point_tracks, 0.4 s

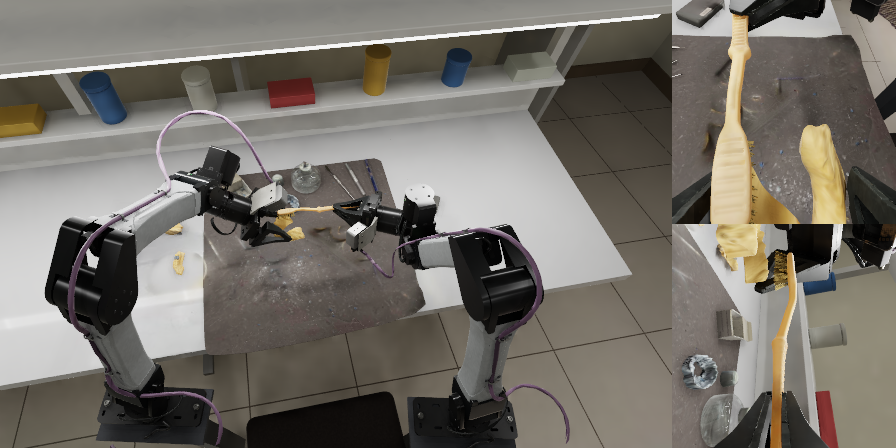R 7 -34 906, -94 -23 23, 0 -71 -70, 5. L -112 4 889, 81 31 49, 9 77 -64, 62. Camera 924, 2 -54 -84
0: (391.6, 221.2, 0.878)
1: (339.1, 213.0, 0.915)
2: (339.2, 204.6, 0.897)
10: (233.8, 207.6, 0.831)
11: (285.1, 240.6, 0.864)
12: (284.9, 212.0, 0.915)

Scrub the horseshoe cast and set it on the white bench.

0: (388.1, 224.6, 0.888)
1: (336.3, 216.7, 0.924)
2: (336.2, 210.1, 0.910)
10: (233.6, 208.0, 0.830)
11: (285.1, 233.4, 0.876)
12: (284.7, 218.9, 0.903)
